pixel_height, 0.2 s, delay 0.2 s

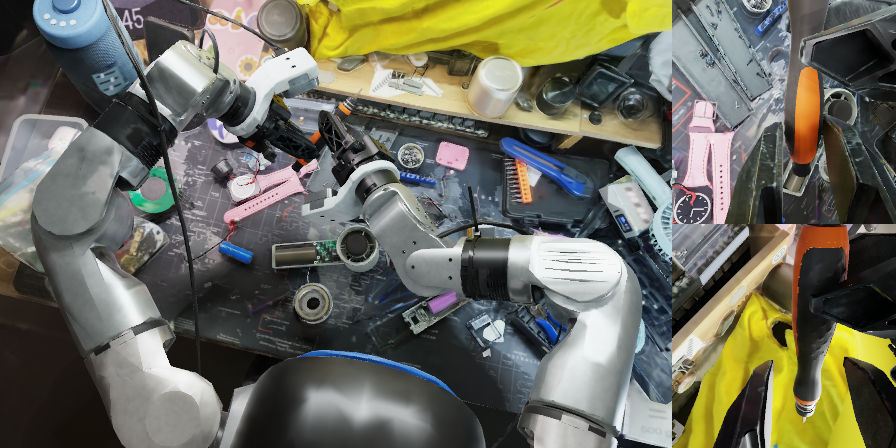R 0 560 280, -41 33 85, -60 -80 2, 37. L -36 580 255, 64 76 -12, 39 -46 -80, 19. Camera 737, 0 96 26, 100 0 0

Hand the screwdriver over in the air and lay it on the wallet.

R343132183500500500501 L308149157500500500481
